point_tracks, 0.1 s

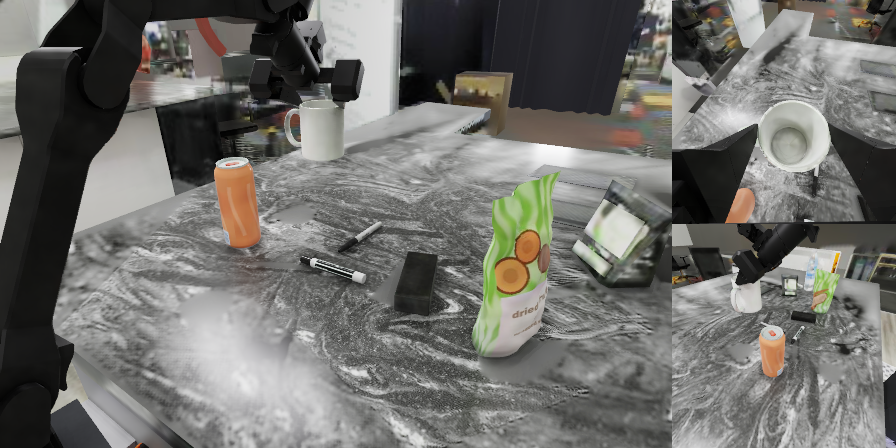R -30 -215 721, 28 25 93, 94 13 -32, 74. Camera 373, -3 -89 -45
0: (293.4, 60.4, 0.610)
1: (294.8, 101.9, 0.736)
2: (344.1, 103.7, 0.706)

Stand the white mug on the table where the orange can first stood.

0: (287.4, 34.2, 0.551)
1: (299.7, 84.6, 0.670)
2: (330.4, 85.1, 0.654)
